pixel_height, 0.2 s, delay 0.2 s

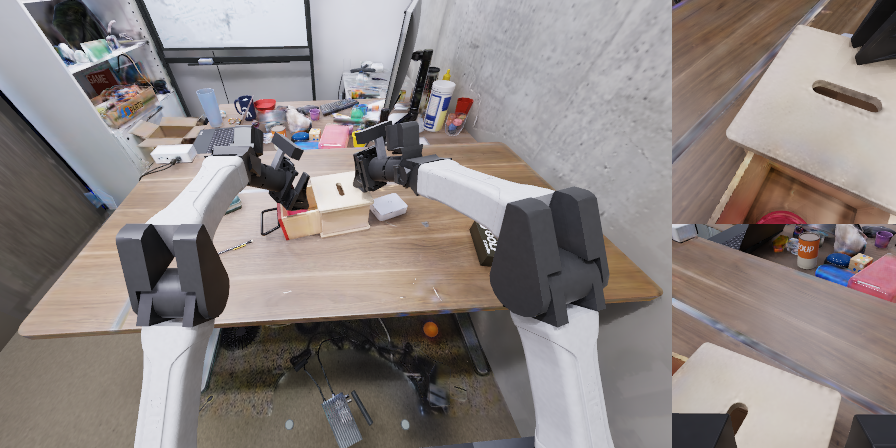R 61 420 553, -54 45 71, 79 0 61, 20. L -108 450 516, 63 61 48, 61 0 -79, 64. Camera 542, -1 73 69, 100 1 0

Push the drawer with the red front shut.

R360187110497502498499 L298190130508503495501
